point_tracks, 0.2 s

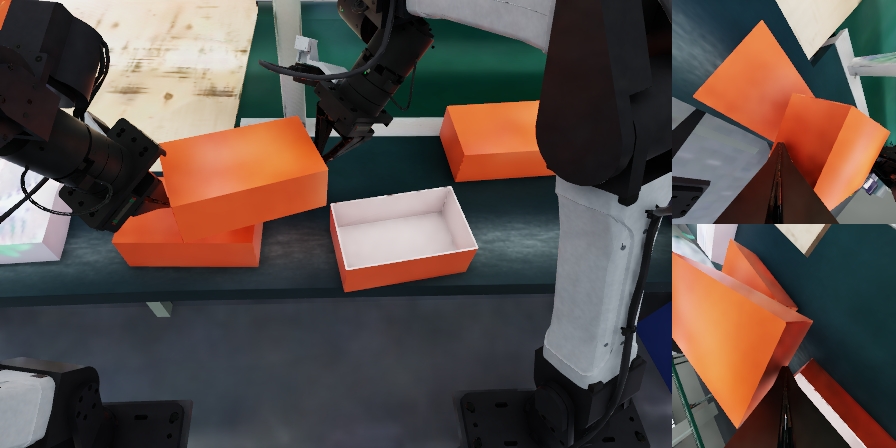R -21 -89 577, -55 67 50, 53 -18 83, 0. L -205 -30 521, 23 25 94, 61 -79 6, 0. Camera 552, 2 -57 -82
0: (374.7, 78.6, 0.517)
1: (315.7, 156.0, 0.569)
2: (324.3, 155.1, 0.585)
10: (82.6, 158.6, 0.408)
11: (166.7, 192.2, 0.521)
12: (155.8, 205.5, 0.520)

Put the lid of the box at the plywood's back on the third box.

0: (331.9, 73.8, 0.520)
1: (275.3, 151.3, 0.568)
2: (283.9, 150.0, 0.585)
10: (59.5, 169.1, 0.412)
11: (146.2, 200.8, 0.526)
12: (136.2, 214.8, 0.524)
